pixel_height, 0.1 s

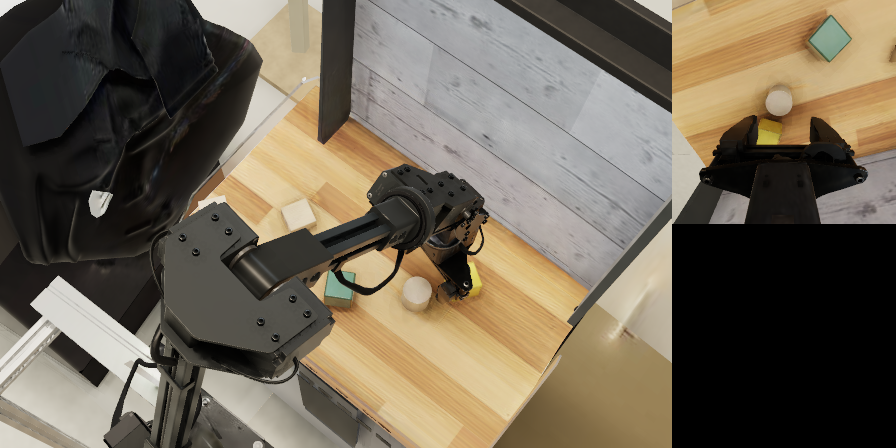R 94 818 297, 1 100 0, -55 0 84, 51. Camera 882, 0 92 39, 100 0 0

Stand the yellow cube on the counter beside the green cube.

R442268062499509500501
